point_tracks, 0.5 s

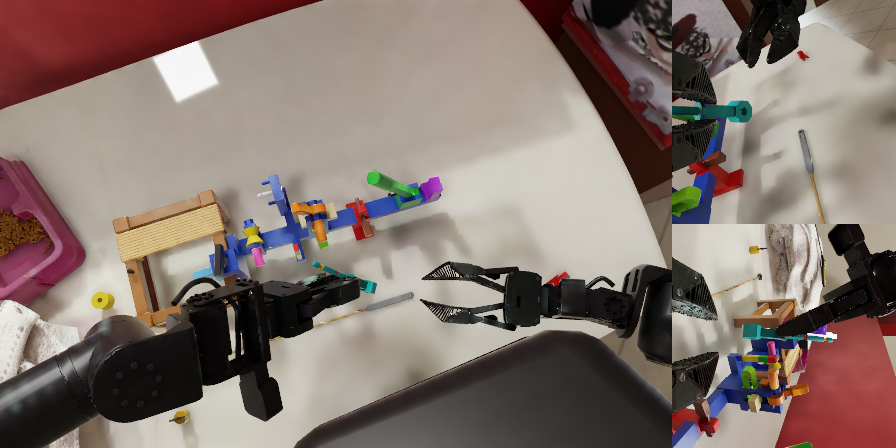R 142 103 776, -97 -7 25, 12 -97 19, 31. L 23 85 749, 68 -18 71, -73 -4 68, 16. Camera 942, 0 -24 -97
0: (507.4, 298.1, 0.746)
1: (425.3, 306.6, 0.771)
2: (428.0, 274.0, 0.781)
10: (292.1, 303.4, 0.664)
11: (342.3, 279.0, 0.761)
12: (360.0, 281.9, 0.737)

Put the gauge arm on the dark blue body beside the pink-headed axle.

0: (555.9, 277.4, 0.738)
1: (475.0, 299.2, 0.781)
2: (471.8, 266.5, 0.789)
10: (258.7, 272.3, 0.627)
11: (318.5, 254.7, 0.722)
12: (328.5, 259.0, 0.710)
